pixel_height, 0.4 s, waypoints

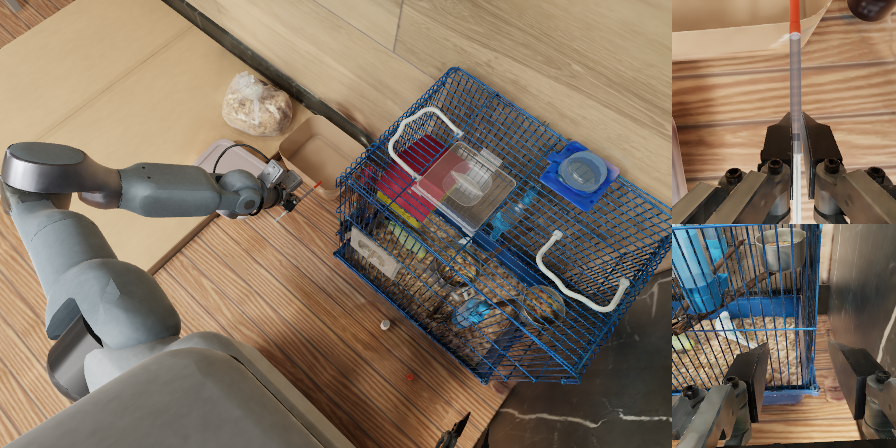R 265 837 -79, 60 42 68, 75 0 -66, 41. L -108 1049 486, 35 87 34, 70 0 -71, 6. Camera 1197, 0 93 36, 100 0 0

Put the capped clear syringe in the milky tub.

R476425359500500500499 L319163152502435499494
